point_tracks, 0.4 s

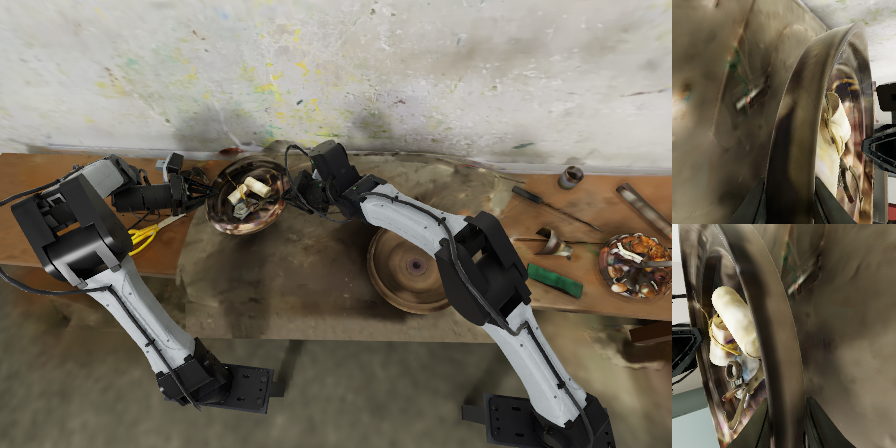R -112 -62 773, -76 4 65, 60 44 67, 17. L -303 -74 800, 86 -12 50, 43 -37 -83, 21. Camera 732, -8 -46 -88
0: (326.3, 192.4, 0.695)
1: (282.7, 193.6, 0.760)
2: (293.7, 201.4, 0.785)
10: (154.9, 197.3, 0.741)
11: (211.9, 189.5, 0.784)
12: (210.0, 197.0, 0.817)

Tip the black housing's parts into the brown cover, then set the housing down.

0: (325.9, 192.8, 0.698)
1: (284.3, 196.0, 0.767)
2: (290.2, 200.2, 0.781)
10: (155.0, 197.7, 0.742)
11: (211.4, 191.9, 0.794)
12: (210.5, 195.6, 0.810)
